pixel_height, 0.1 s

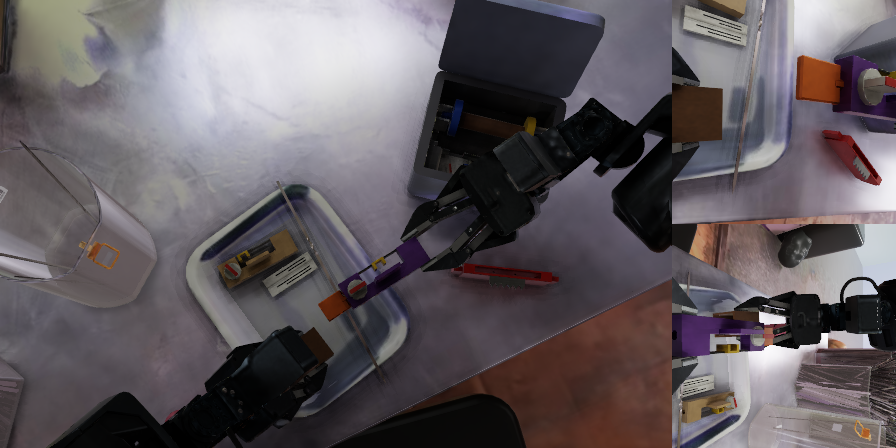R 94 858 145, -76 41 -50, -54 2 84, 30. L -39 940 32, 51 77 39, 61 1 -79, 37. Camera 1006, 0 98 19, 100 0 0

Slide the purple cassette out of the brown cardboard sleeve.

R425248148500500500470 L303359057500500500463
